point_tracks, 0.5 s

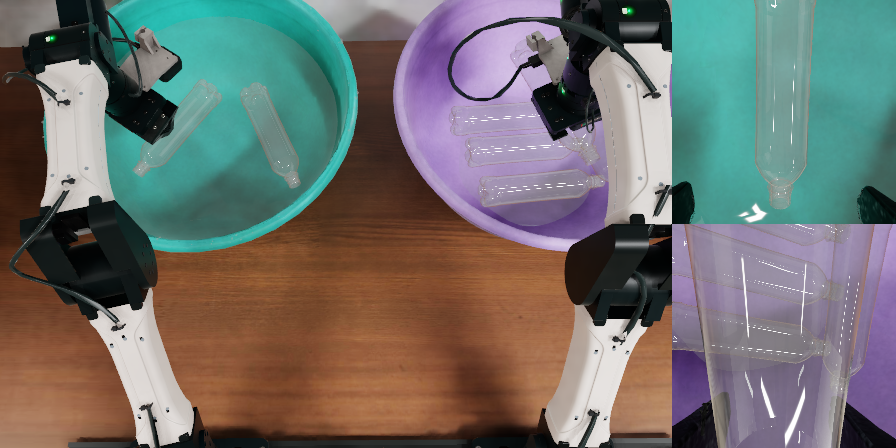R 334 -145 808, 23 23 94, 91 -39 -13, 49. L -298 -172 891, 6 9 99, 83 55 -10, 77. Camera 900, -2 -37 -93
0: (584.8, 83.3, 0.695)
1: (546.2, 132.4, 0.813)
2: (592.8, 112.2, 0.804)
10: (112.7, 89.8, 0.772)
11: (172.0, 131.3, 0.886)
12: (123.0, 98.6, 0.896)

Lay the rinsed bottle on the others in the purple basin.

0: (585.6, 86.5, 0.704)
1: (564.1, 131.2, 0.818)
2: (581.8, 123.4, 0.814)
10: (114.7, 93.4, 0.783)
11: (173.1, 135.2, 0.897)
12: (124.4, 103.4, 0.908)
